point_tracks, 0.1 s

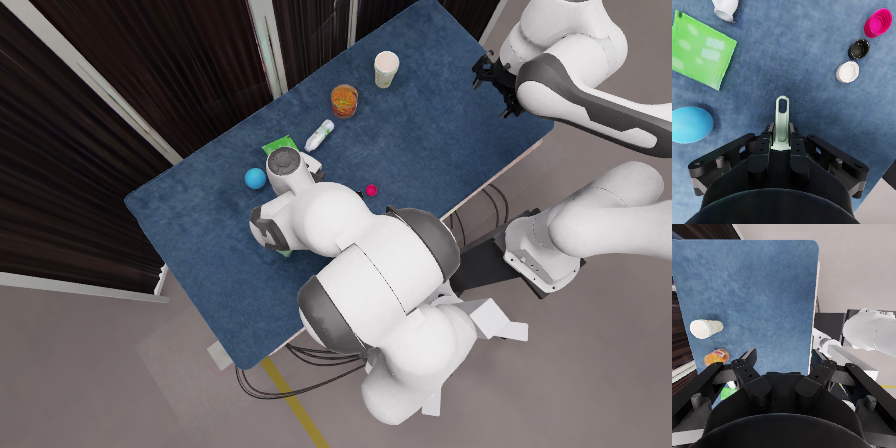R 356 -286 924, -1 22 97, 62 77 -17, 85. L -107 -53 1139, 0 23 97, 83 54 -13, 20. Camera 1144, 1 -24 -97
0: (513.8, 68.2, 0.807)
1: (475.3, 83.5, 0.933)
2: (506.5, 116.1, 0.916)
10: (294.0, 192.3, 1.023)
11: (304.0, 209.2, 1.137)
12: (292.3, 201.7, 1.142)

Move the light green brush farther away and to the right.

10: (293.7, 188.5, 1.036)
11: (300.7, 203.8, 1.151)
12: (294.9, 200.1, 1.154)
